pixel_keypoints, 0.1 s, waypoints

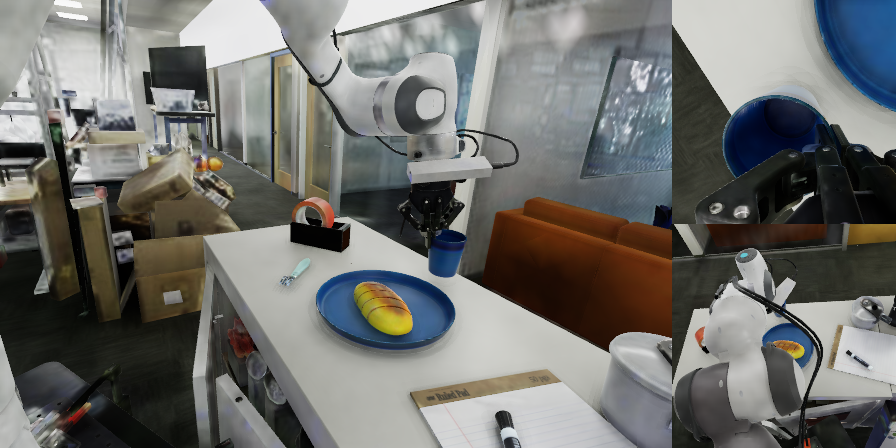R 193 36 723, 8 94 32, -100 8 2, 5. Camera 349, 5 -95 -32

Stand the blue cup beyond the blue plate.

R578438529583520527574522526
